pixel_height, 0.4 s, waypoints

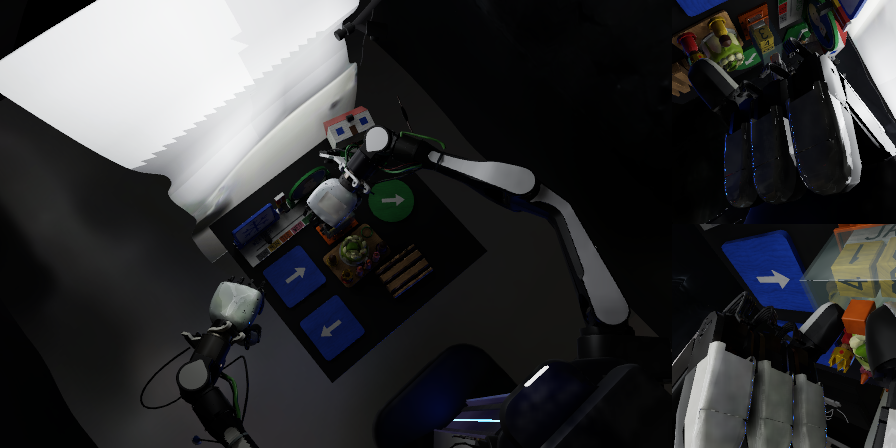R -2 1302 400, 25 91 -34, 79 1 62, 13, tips 40 91 66, 43 52 70, 23 74 5, 38 72 -9, 49 71 -26. L -170 1232 151, 62 78 -9, 15 -1 99, 18, tips 34 -95 73, 35 -49 74, 17 -76 7, 31 -76 -4, 42 -79 -24. Camera 1392, 0 96 28, 100 0 0

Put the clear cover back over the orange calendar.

R337217083500500500487t500500500i500500500 L258319159500500500503t500500500i500499500m500500500
